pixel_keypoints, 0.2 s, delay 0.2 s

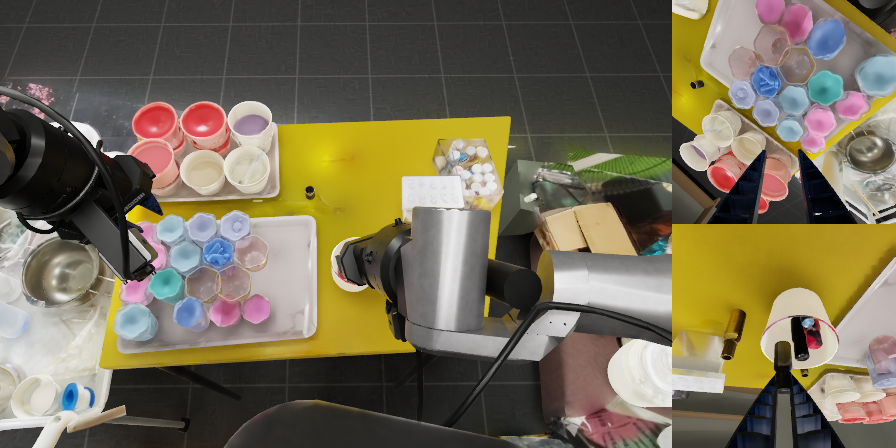R 45 25 664, -16 -7 98, -95 29 -14, 10. L -255 -8 613, 20 26 94, -75 66 -2, 31. Camera 716, 0 -42 -91

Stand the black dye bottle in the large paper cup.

R548559565535539553520546555 L246446500296510500325472500
